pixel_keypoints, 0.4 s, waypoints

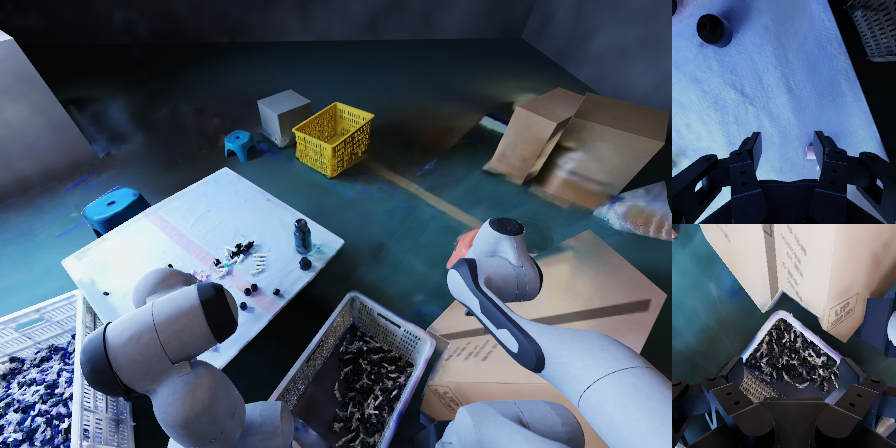R 378 223 877, 4 67 74, 7 74 -67, 85. L -437 378 1074, 0 65 76, 43 68 -59, 47. Camera 1114, -1 -67 -74

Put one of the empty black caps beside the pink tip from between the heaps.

R639579500620587503633638496 L394590574405628564400602569
